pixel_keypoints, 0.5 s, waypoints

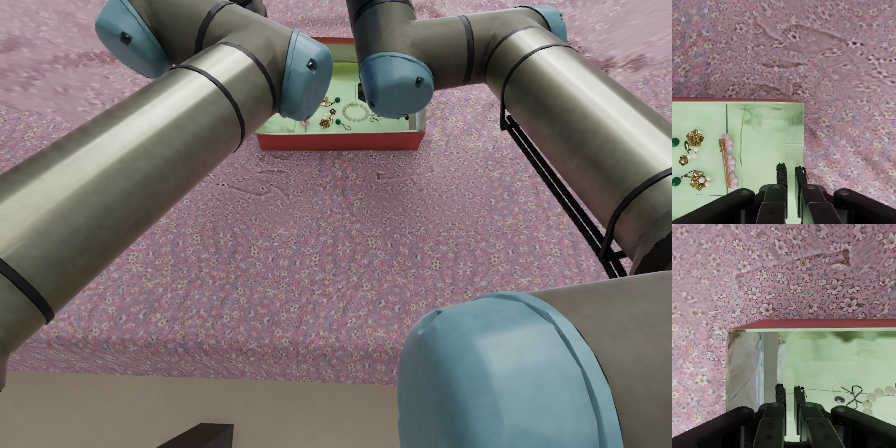R 117 -204 745, 25 27 93, -97 7 24, 9. L -125 -219 695, 1 28 96, -100 1 1, 8. Camera 683, -1 -28 -96

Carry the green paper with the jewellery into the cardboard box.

R556259475575322478551327481 L413229499422304499434304499
